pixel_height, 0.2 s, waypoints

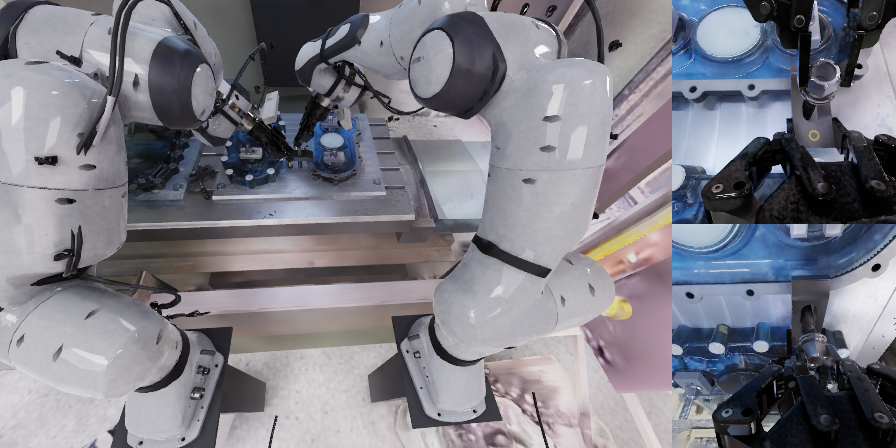R -102 565 750, -50 87 -5, 8 -1 -100, 26. L -136 624 749, 64 77 5, 7 0 -100, 41. Camera 683, 4 81 58, 100 -5 0

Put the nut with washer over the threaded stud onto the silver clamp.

R299141117500500500474 L290155057500500500460
